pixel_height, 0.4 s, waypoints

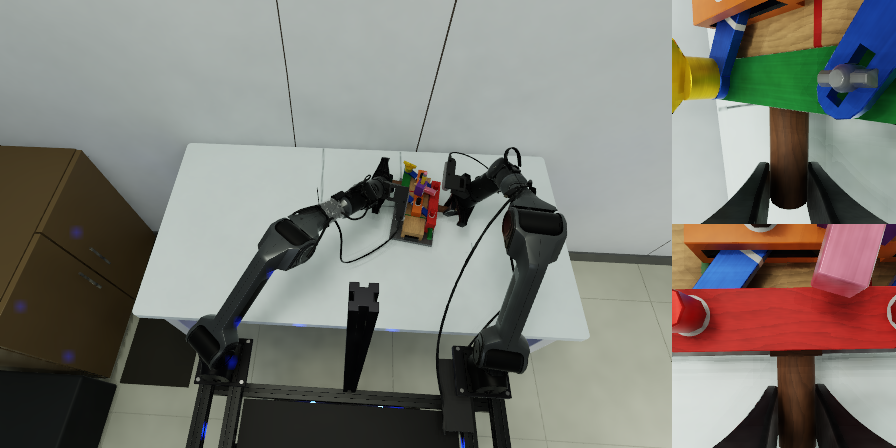R 319 970 599, -36 93 11, 22 -3 97, 19. L 147 970 696, 36 67 65, -16 73 -66, 20. Camera 1016, -1 87 49, 100 1 0

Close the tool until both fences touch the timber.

R448207045498500501481 L387180043500498500480
